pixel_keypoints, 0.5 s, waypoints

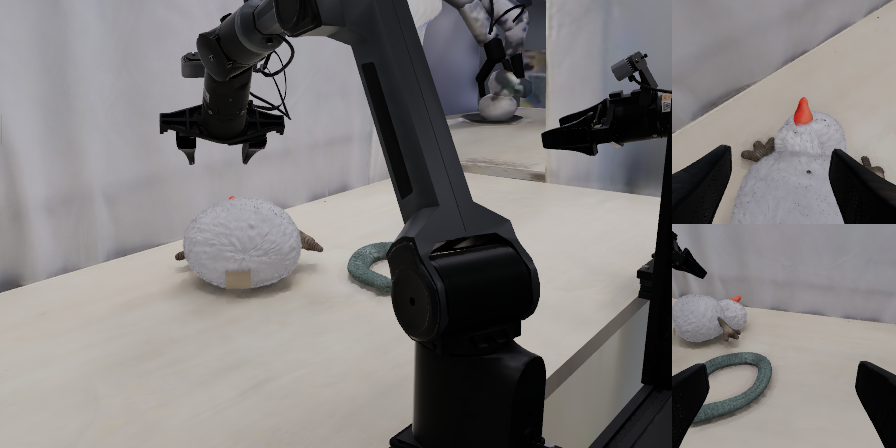R 318 -132 1107, -86 9 51, 47 -29 84, 100. L -165 -100 1103, -19 47 86, 97 -1 23, 67. Camera 370, 0 -97 -26

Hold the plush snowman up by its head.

L400374557429445547373449555
